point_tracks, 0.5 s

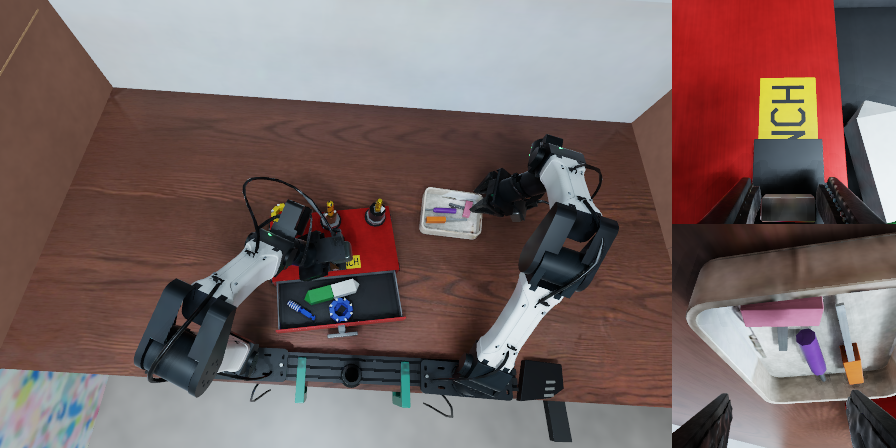R 364 -61 959, -48 19 85, -34 86 -38, 54. L -6 89 889, 63 24 74, 10 92 -38, 24. Camera 931, 1 -38 -92
0: (518.9, 187.5, 0.857)
1: (479.7, 188.5, 0.973)
2: (474.2, 212.3, 0.945)
10: (298.5, 252.1, 0.800)
11: (334.6, 269.9, 0.881)
12: (332.7, 252.4, 0.898)

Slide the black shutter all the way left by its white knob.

0: (526.9, 179.6, 0.820)
1: (485.5, 180.9, 0.937)
2: (479.8, 205.5, 0.911)
10: (283.7, 253.7, 0.799)
11: (320.8, 266.6, 0.885)
12: (320.1, 258.6, 0.892)
